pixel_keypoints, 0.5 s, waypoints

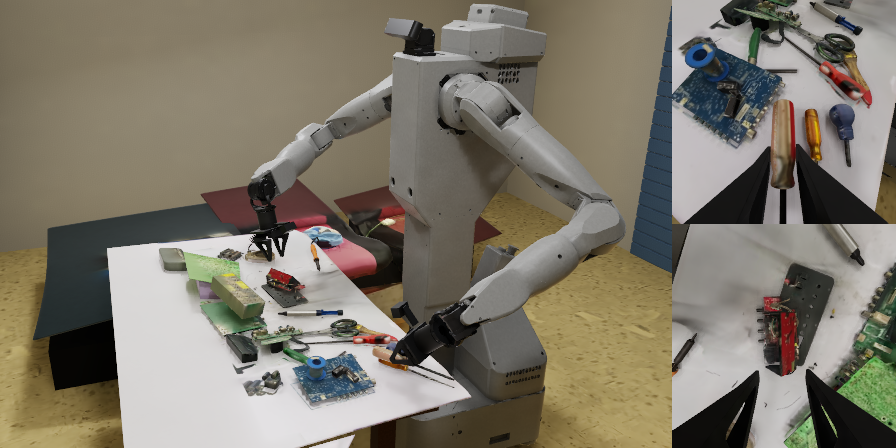R -189 98 2017, 20 96 17, -67 26 -69, 51. L 145 314 1541, -60 49 63, 58 -28 77, 26. Camera 888, 0 -94 -34

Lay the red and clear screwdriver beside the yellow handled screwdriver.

R430490499448541501429552498 L597670498565693494559703501
